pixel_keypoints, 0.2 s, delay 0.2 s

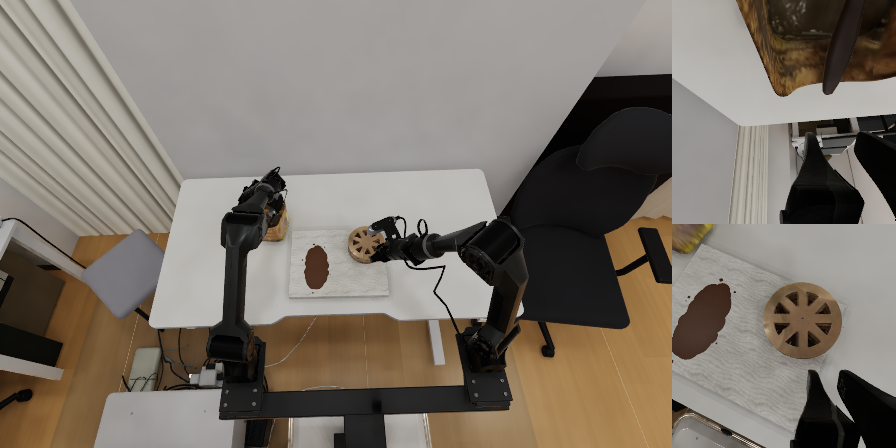R 148 79 1115, -21 8 97, 90 -37 23, 22. L -328 -63 1243, -65 29 70, -16 85 -50, 37. Camera 1166, -3 -51 -86

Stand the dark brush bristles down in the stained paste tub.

R562538500543541501553535499 L425453491404483490410459494
